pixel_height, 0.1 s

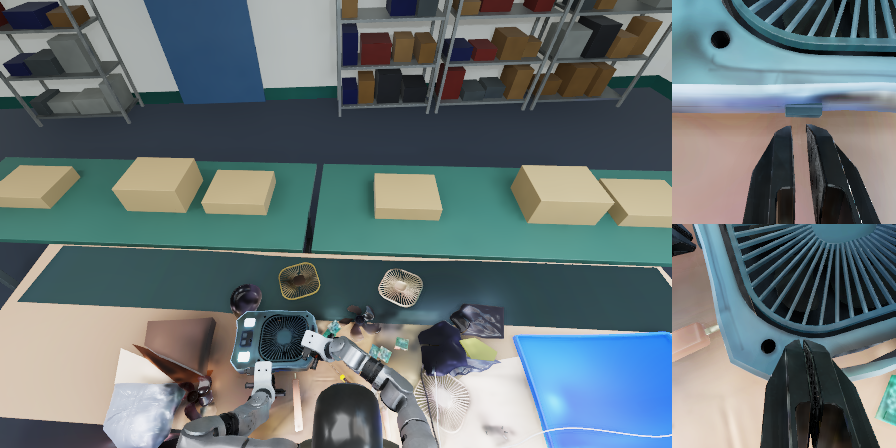R -105 1018 374, -66 72 21, 29 -1 96, 0. L -226 1051 316, -3 72 69, 100 0 4, 7. Camera 1081, -1 74 68, 100 2 0

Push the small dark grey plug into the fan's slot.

R311355055498501497500 L271374033501499499499
